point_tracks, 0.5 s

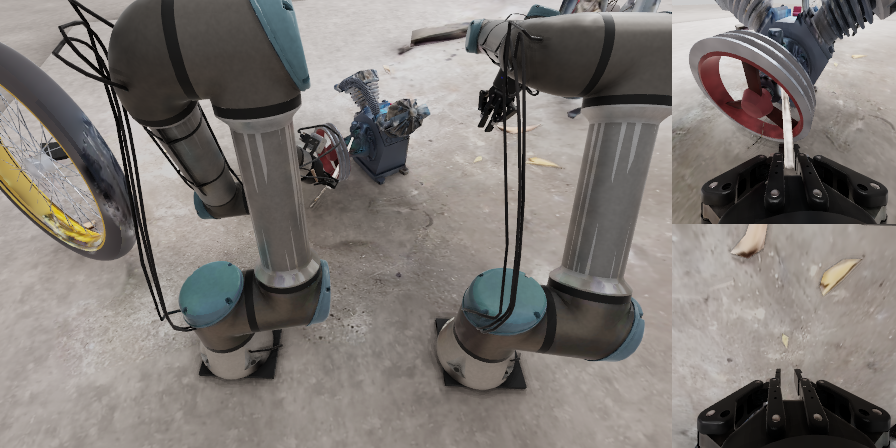R 459 -301 1110, -23 76 61, 47 63 -62, 25. L -13 -122 1059, 45 16 88, 75 46 -47, 16. Camera 754, -3 -68 -73
0: (505.7, 87.1, 1.037)
1: (480.3, 122.5, 1.124)
2: (490.9, 129.3, 1.096)
10: (310.5, 170.6, 0.953)
11: (336.1, 184.9, 1.051)
12: (326.8, 179.8, 1.068)

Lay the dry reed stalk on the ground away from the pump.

10: (308.3, 166.3, 0.946)
11: (331.0, 182.9, 1.047)
12: (325.9, 180.0, 1.056)
